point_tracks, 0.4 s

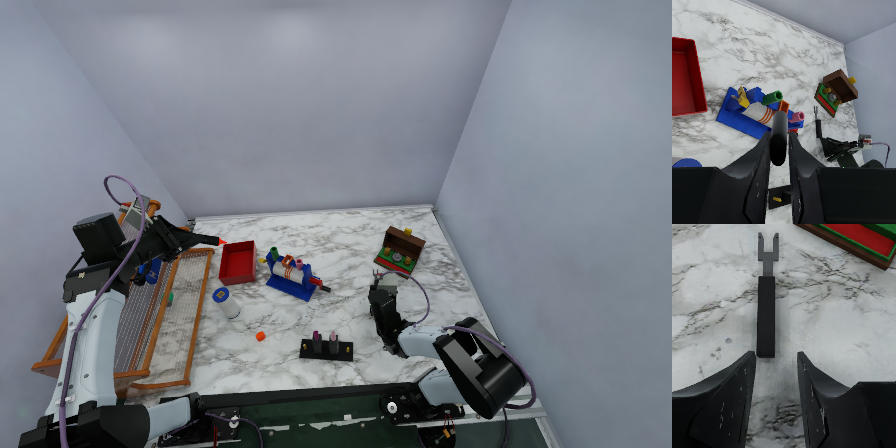R 152 254 912, 7 -35 94, 100 -1 -8, 34. L -360 38 694, 40 -40 82, 73 -41 -55, 12. Camera 879, -2 -68 -74
0: (384.0, 322.5, 0.799)
1: (372.6, 298.1, 0.914)
2: (388.5, 298.4, 0.910)
10: (153.4, 262.6, 0.595)
11: (200.5, 236.1, 0.685)
12: (195.0, 240.9, 0.703)

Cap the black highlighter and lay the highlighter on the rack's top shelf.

0: (376.6, 318.0, 0.761)
1: (358.2, 296.0, 0.872)
2: (374.1, 291.6, 0.875)
10: (153.4, 262.7, 0.595)
11: (199.4, 237.1, 0.689)
12: (196.0, 240.0, 0.700)
